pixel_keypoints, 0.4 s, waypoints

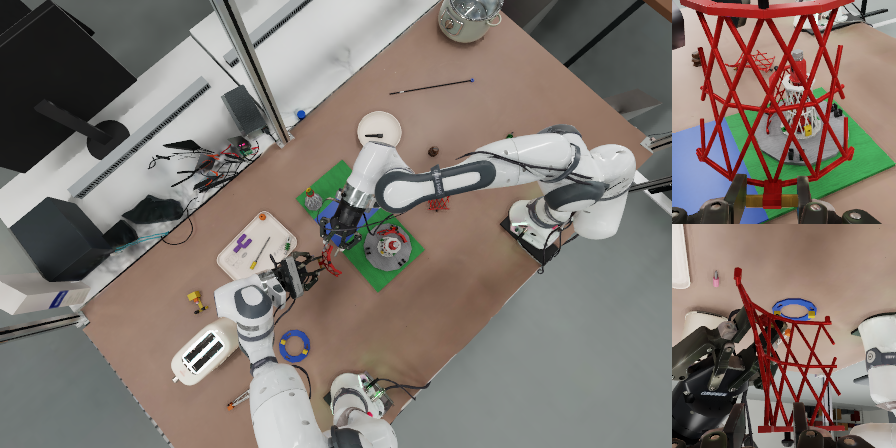R -15 82 844, -39 83 41, 91 42 0, 33. L -55 139 944, 79 -25 56, 34 94 -6, 34. Camera 1181, 0 -14 -99

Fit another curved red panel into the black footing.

R511491500489535502501544502 L454577500485563501484555499
